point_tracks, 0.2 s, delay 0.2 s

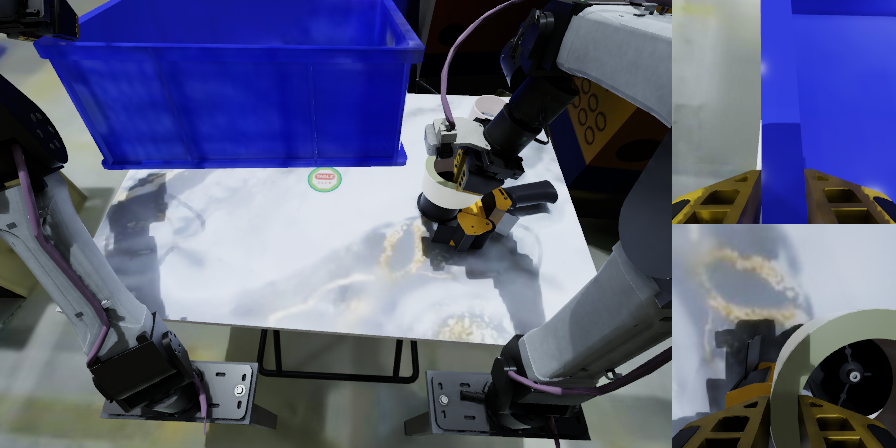R 200 -65 547, -30 54 79, 2 -82 57, 13. L -412 -286 520, 5 1 100, 100 -5 -5, 21. Camera 562, -1 -54 -84
0: (516.8, 124.9, 0.453)
1: (464.5, 190.8, 0.538)
2: (460.5, 174.8, 0.557)
10: (-25.1, -24.5, 0.400)
11: (74.8, 32.9, 0.519)
12: (48.9, 34.9, 0.521)

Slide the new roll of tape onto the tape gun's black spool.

0: (517.4, 126.6, 0.460)
1: (464.4, 186.2, 0.551)
2: (461.9, 176.5, 0.562)
10: (-25.1, -24.5, 0.400)
11: (68.2, 33.3, 0.519)
12: (55.4, 34.3, 0.520)
